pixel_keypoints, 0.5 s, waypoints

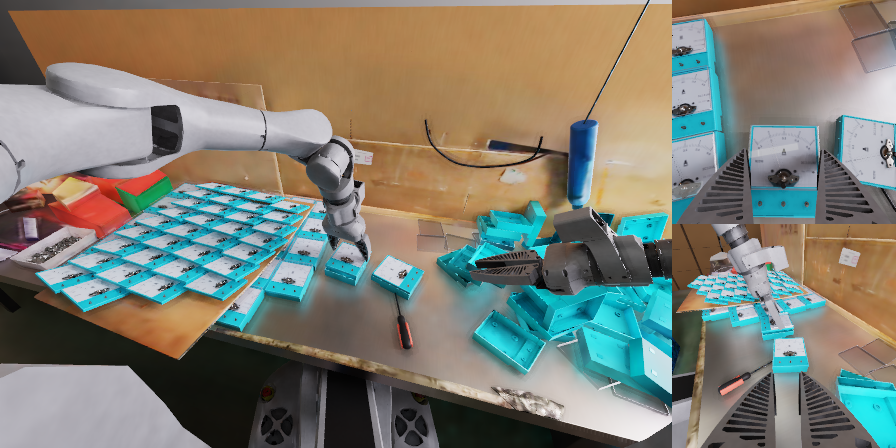R 309 97 578, -65 19 73, 60 -47 65, 31. L 42 78 776, 15 58 80, 89 27 -36, 91. Base. Camera 578, 0 -81 -59

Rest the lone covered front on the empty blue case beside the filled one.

R712561500641579496646557504 L510509509530552511500537505 B500500500
